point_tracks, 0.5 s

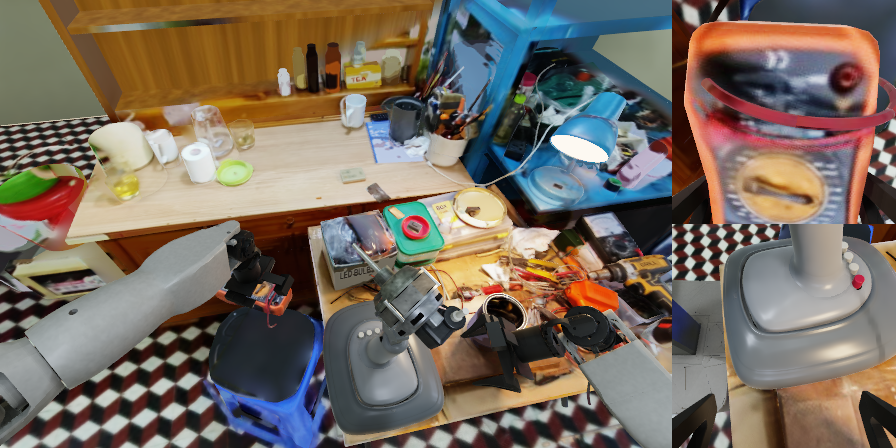R 276 271 669, -71 45 54, -1 -78 63, 89. L -196 164 821, 2 61 80, -34 75 -56, 82. Base. Camera 863, 0 -63 -78
0: (534.5, 343.3, 0.604)
1: (480.6, 387.8, 0.635)
2: (466.0, 331.7, 0.703)
10: (244.9, 265.6, 0.726)
11: (246.6, 308.6, 0.792)
12: (266.0, 273.0, 0.850)
base: (0.000, 0.000, 0.000)

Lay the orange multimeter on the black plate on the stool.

0: (534.6, 343.3, 0.604)
1: (480.8, 388.0, 0.634)
2: (466.1, 331.5, 0.704)
10: (242.2, 292.6, 0.797)
11: (248.2, 323.6, 0.873)
12: (256.9, 302.6, 0.909)
